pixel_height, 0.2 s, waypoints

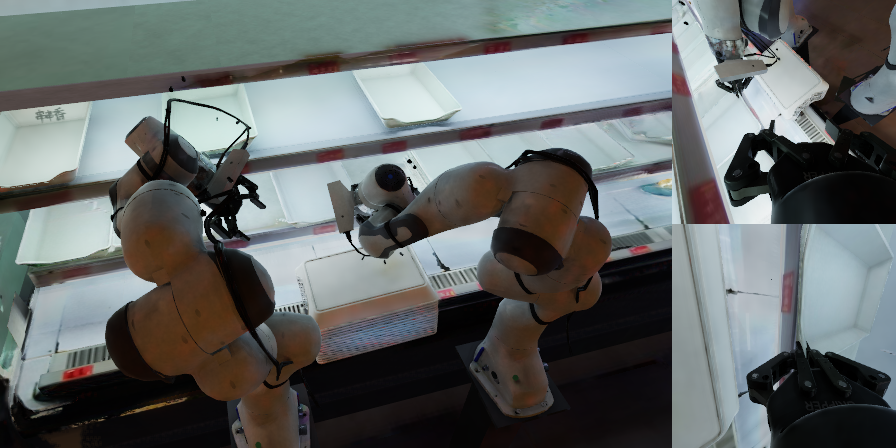R 52 897 1054, -20 79 57, -24 -61 76, 7. L -193 757 845, 60 79 6, -34 32 -89, 88. Camera 1135, 0 67 74, 100 0 0

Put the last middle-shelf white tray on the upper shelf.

R354206261500500501493 L256224378500500500499
